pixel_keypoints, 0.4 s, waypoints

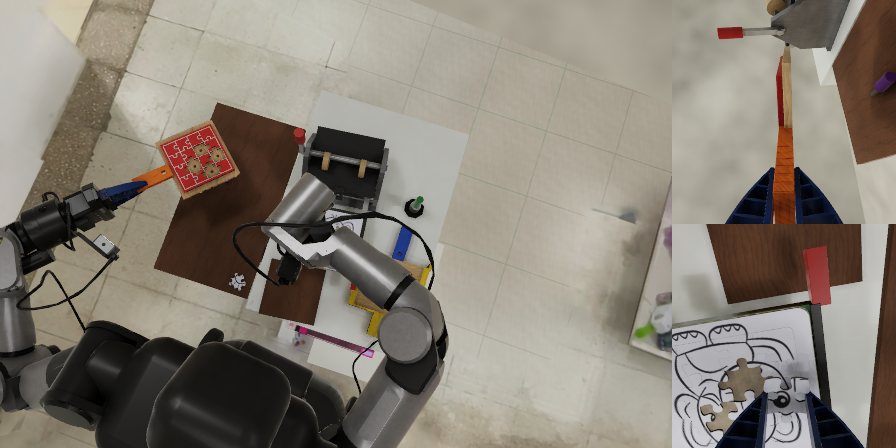R -57 27 1156, 1 18 98, -93 -35 7, 24. L -403 -80 1107, 87 -43 25, -15 25 96, 12. Camera 1245, 0 -18 -98

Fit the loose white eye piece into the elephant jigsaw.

R489498502499516503482510502 L249479500307445495306439505
